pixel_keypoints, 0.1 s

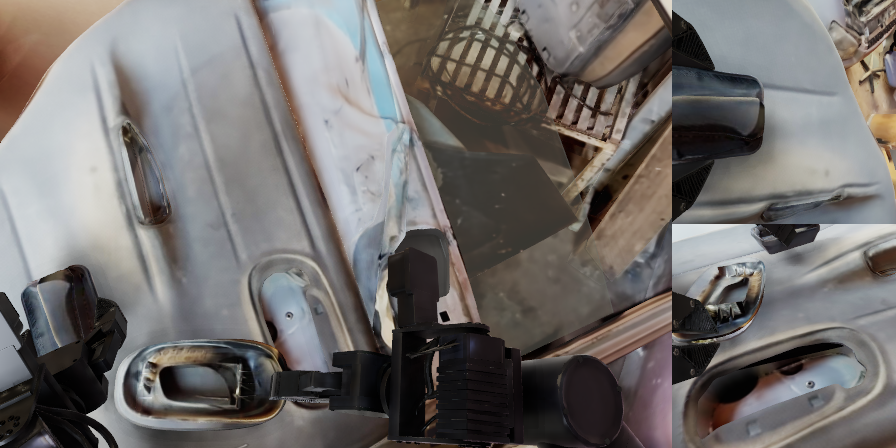R -60 184 666, -71 21 68, 71 31 64, 7. L -311 114 690, -31 -32 90, 90 -40 16, 80. Camera 889, 0 -35 -94

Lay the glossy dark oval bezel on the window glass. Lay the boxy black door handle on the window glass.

R533716465445719472458723466 L212706452250601453200636463
